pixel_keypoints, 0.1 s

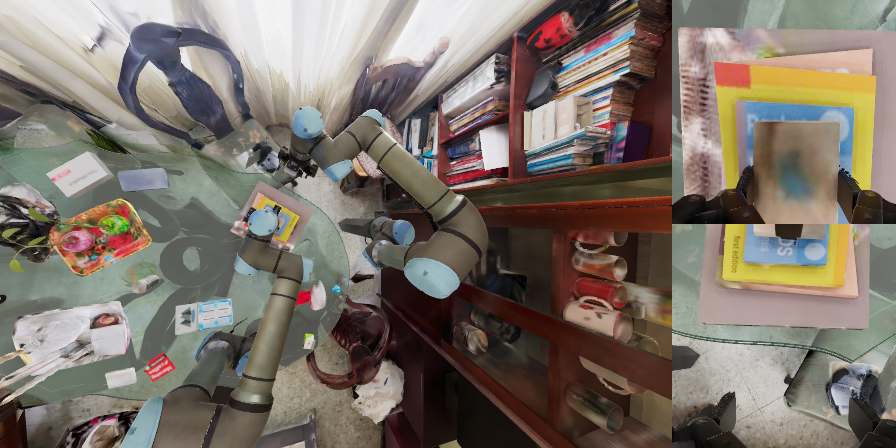R -159 -215 775, -30 12 95, -87 -44 -22, 87. L -278 -12 842, -24 -3 97, 47 -88 8, 64. Camera 996, 23 4 -97

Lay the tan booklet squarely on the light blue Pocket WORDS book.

R464400500474431502447409498 L434497508440486506433506508
